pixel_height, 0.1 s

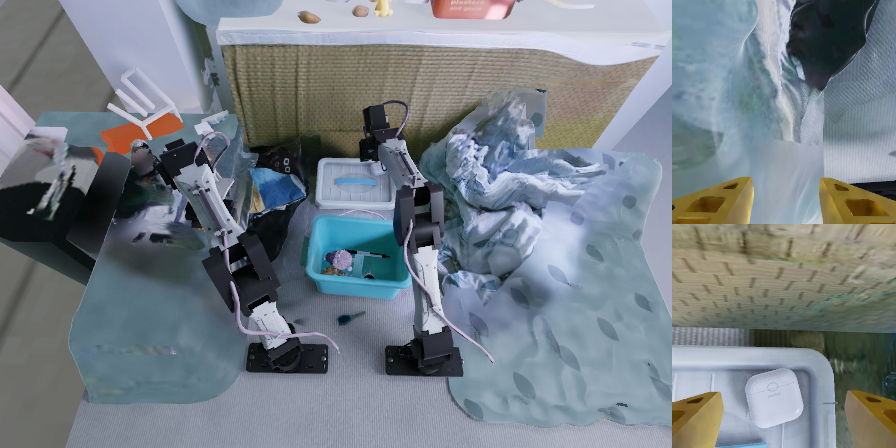R 135 891 786, 12 80 58, 99 -14 -1, 62. L -275 775 447, 0 100 1, 99 0 -12, 32. Camera 994, 0 86 51, 100 0 0

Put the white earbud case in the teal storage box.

R379160072498484499501 L220228219500500500501
